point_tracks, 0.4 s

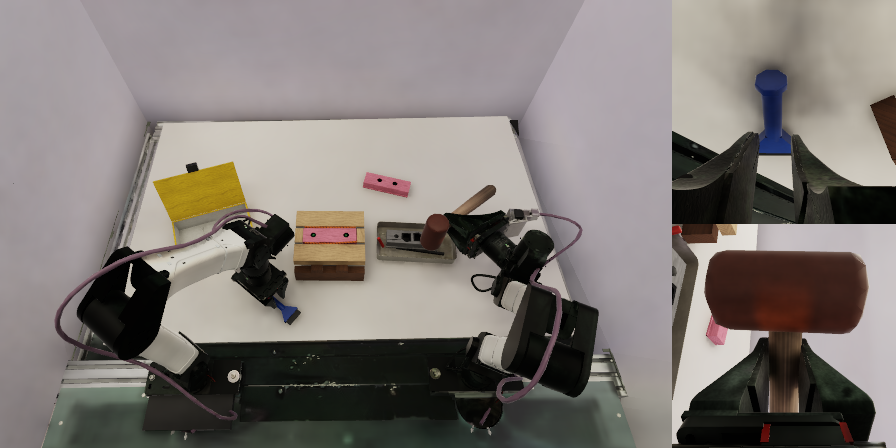R 258 -7 912, -55 -67 50, -4 -58 -81, 25. L -146 174 955, -4 49 87, 62 -67 41, 26. Camera 944, 0 -52 -85
0: (490.0, 259.0, 0.851)
1: (448.7, 226.8, 0.930)
2: (452.6, 214.9, 0.893)
10: (268.9, 279.3, 0.850)
11: (280.8, 290.9, 0.964)
12: (267.3, 305.5, 0.946)

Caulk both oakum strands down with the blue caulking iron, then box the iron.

0: (489.9, 259.1, 0.851)
1: (449.7, 223.7, 0.920)
2: (451.5, 218.3, 0.903)
10: (270.8, 283.9, 0.868)
11: (282.9, 294.7, 0.982)
12: (269.4, 309.3, 0.963)
